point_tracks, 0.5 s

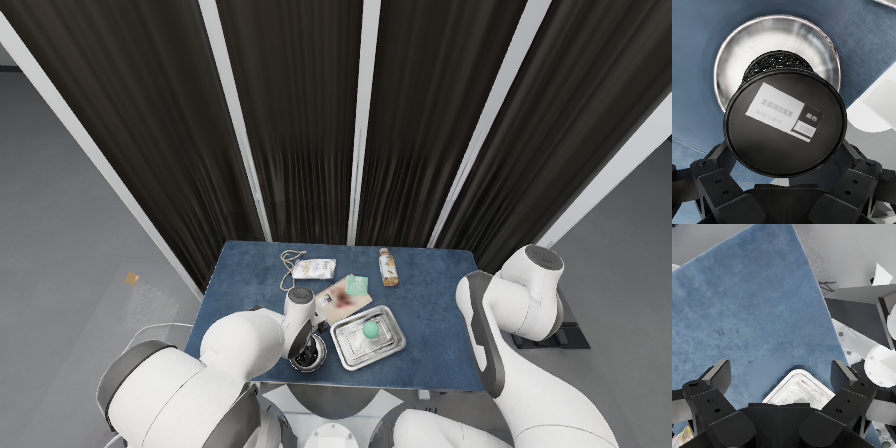R 404 271 828, -1 63 78, -47 68 -56, 85. L -130 437 999, -11 76 65, 61 57 -56, 82. Camera 1133, 1 -64 -77
0: (497.6, 301.8, 0.735)
1: (482.6, 304.4, 0.858)
2: (475.3, 336.6, 0.799)
10: (298.7, 334.3, 0.922)
11: (305.9, 364.8, 0.971)
12: (289.9, 340.5, 1.028)

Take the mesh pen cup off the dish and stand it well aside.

0: (497.6, 301.8, 0.735)
1: (482.5, 304.4, 0.858)
2: (475.3, 336.6, 0.799)
10: (299.0, 332.8, 0.923)
11: (302.4, 357.4, 0.985)
12: (294.2, 345.2, 1.014)
